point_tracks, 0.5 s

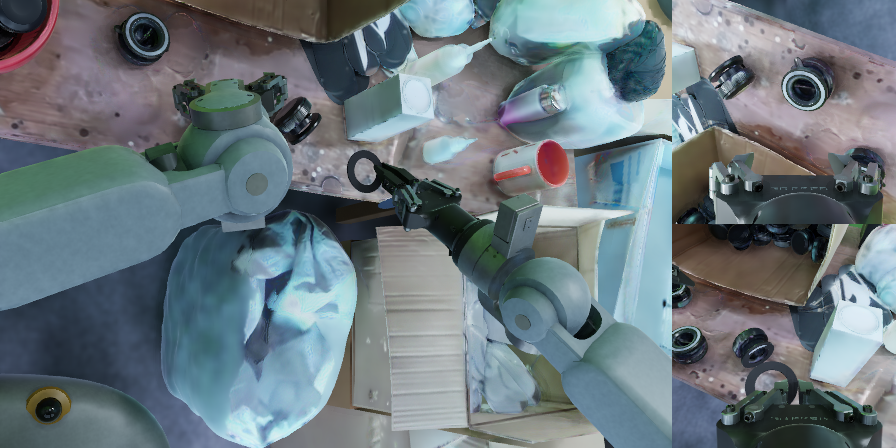R 63 -75 946, -58 -55 60, 80 -27 53, 11. L -129 -177 843, -15 -44 89, -99 11 -11, 82. Camera 858, 53 -12 -84
0: (441.2, 216.6, 0.874)
1: (373.3, 171.6, 0.938)
2: (390.6, 166.5, 0.954)
10: (231.5, 107.5, 0.736)
11: (188.1, 82.7, 0.837)
12: (271.9, 75.1, 0.848)

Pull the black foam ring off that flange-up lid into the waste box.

0: (475.7, 251.0, 0.901)
1: (415.0, 201.0, 0.971)
2: (425.8, 198.9, 0.982)
10: (273.5, 99.8, 0.746)
11: (224.9, 109.7, 0.856)
12: (299.6, 75.0, 0.864)
